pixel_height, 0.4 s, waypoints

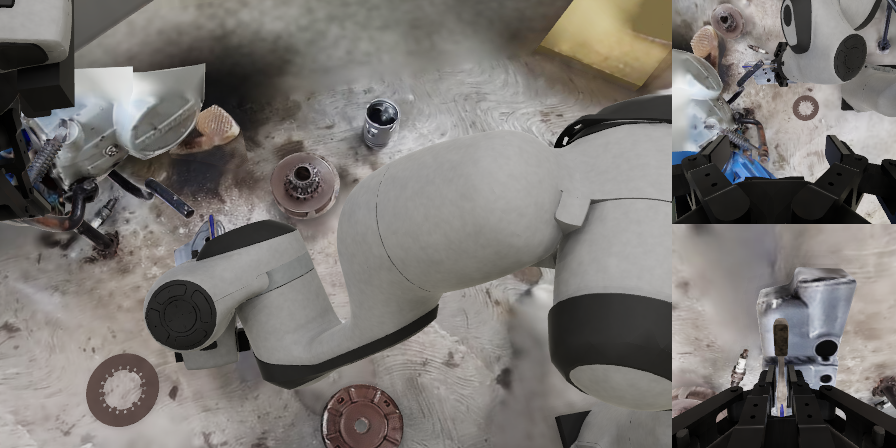R -171 935 294, -7 92 40, -99 0 -17, 10. L -246 498 261, 1 100 0, 15 0 -99, 85. Camera 1019, 0 93 38, 100 0 0

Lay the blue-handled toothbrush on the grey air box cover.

R216280084500500499515 L036157521499500501500
